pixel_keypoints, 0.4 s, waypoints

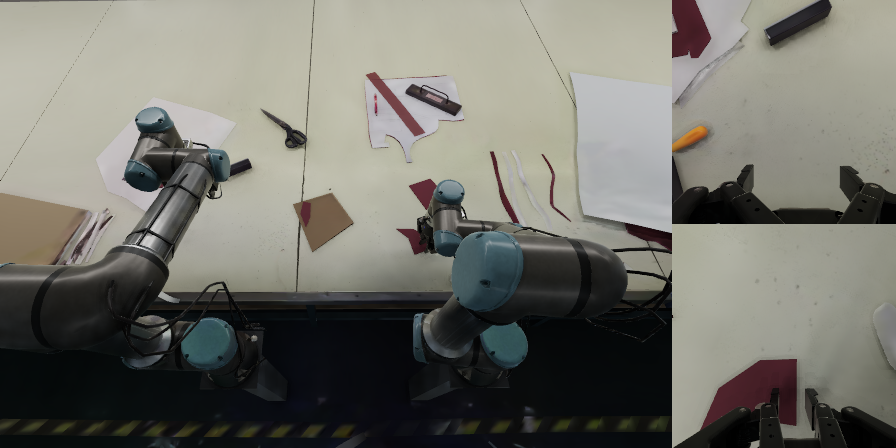R 302 74 1185, 1 52 86, 37 79 -48, 30. L -424 -83 1083, 1 52 85, 100 -2 0, 88. Camera 1083, -1 -52 -85

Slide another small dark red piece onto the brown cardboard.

R597508507586528504591542508 L349423500380460500348461500
